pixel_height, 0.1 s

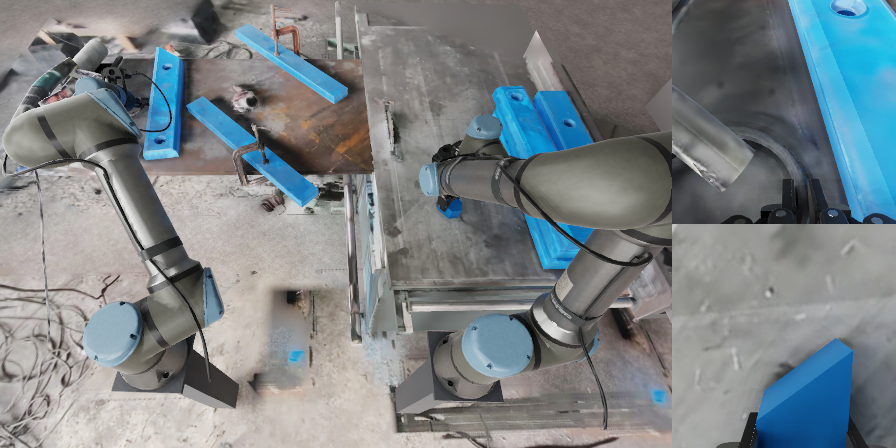R 370 929 651, 0 100 0, 78 0 63, 51. L -693 936 1078, -3 73 68, 100 0 4, 12. Camera 955, 2 85 52, 100 -2 0

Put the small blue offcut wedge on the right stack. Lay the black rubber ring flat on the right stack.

R449203026500500500460 L139103029500500500488
